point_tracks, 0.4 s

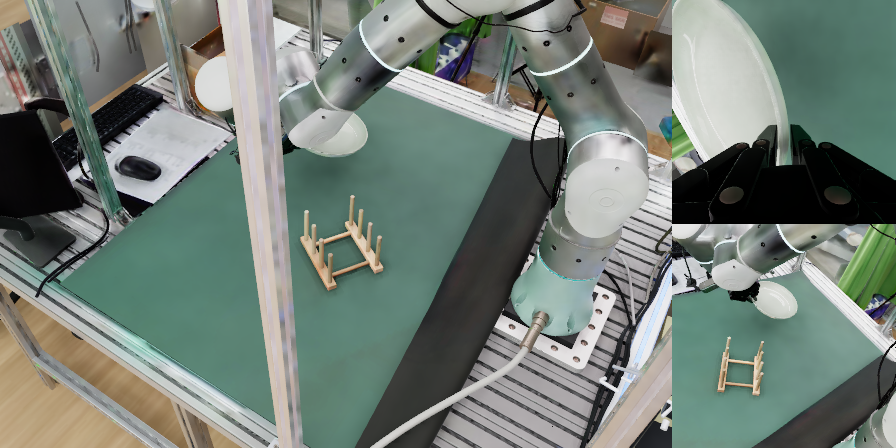R -88 -194 1535, 25 11 96, -65 75 9, 8. Camera 1121, 1 -67 -74
0: (282.2, 129.7, 1.420)
1: (302.9, 137.6, 1.534)
2: (295.3, 146.6, 1.537)

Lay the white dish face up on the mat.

0: (276.5, 150.8, 1.495)
1: (297.6, 156.5, 1.608)
2: (293.3, 163.3, 1.610)
